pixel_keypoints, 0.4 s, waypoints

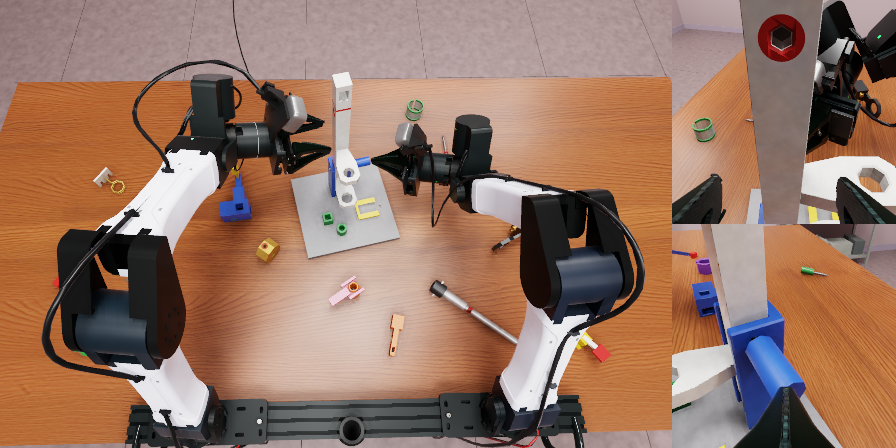R 82 -124 780, -93 -16 32, 28 -89 36, 0. L -27 -149 674, 94 -12 32, 24 90 -36, 54. Camera 795, 1 -37 -93

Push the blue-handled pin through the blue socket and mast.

R604414507543410509545397510 L414376500489400499480343502
